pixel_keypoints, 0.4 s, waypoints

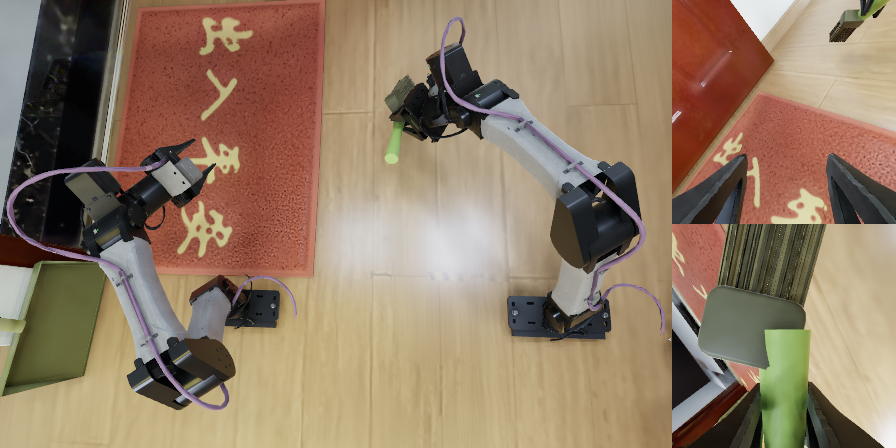R 132 -216 890, -55 -2 83, 66 59 46, 24. L -256 -127 795, 62 -66 43, 59 75 30, 51. Camera 1001, -13 -19 -97

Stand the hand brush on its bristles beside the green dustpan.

R581330469530343465536354455 L333459492403439478383383470
